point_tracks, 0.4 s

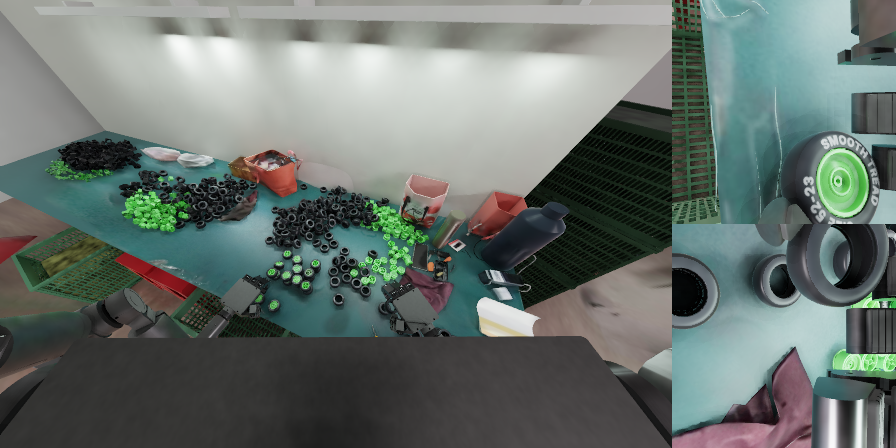R 213 306 699, -13 50 86, -9 86 -51, 37, tips -58 -66 137, -72 -120 139, -38 -116 123, -6 -90 64. L -332 318 808, 0 66 75, -1 -75 66, 36, tips -56 84 127, -65 136 125, -34 142 123, -11 105 32. Base. Camera 847, 0 -66 -75
0: (408.2, 301.6, 0.596)
1: (392.8, 298.2, 0.713)
2: (393.9, 314.6, 0.685)
3: (-0.058, -0.066, 0.137)
4: (-0.072, -0.120, 0.139)
5: (-0.038, -0.116, 0.123)
6: (-0.006, -0.090, 0.064)
10: (249.2, 286.5, 0.718)
11: (260.4, 291.6, 0.827)
12: (257.0, 304.8, 0.789)
13: (-0.056, 0.084, 0.127)
14: (-0.065, 0.136, 0.125)
15: (-0.034, 0.142, 0.123)
16: (-0.011, 0.105, 0.032)
base: (0.000, 0.000, 0.000)

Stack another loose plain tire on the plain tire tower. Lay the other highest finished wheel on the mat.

0: (414.6, 309.4, 0.607)
1: (404.2, 310.1, 0.718)
2: (401.4, 324.7, 0.687)
3: (-0.058, -0.065, 0.137)
4: (-0.071, -0.120, 0.138)
5: (-0.037, -0.115, 0.122)
10: (249.2, 286.5, 0.718)
11: (260.4, 291.8, 0.826)
12: (257.0, 304.6, 0.790)
15: (-0.034, 0.141, 0.123)
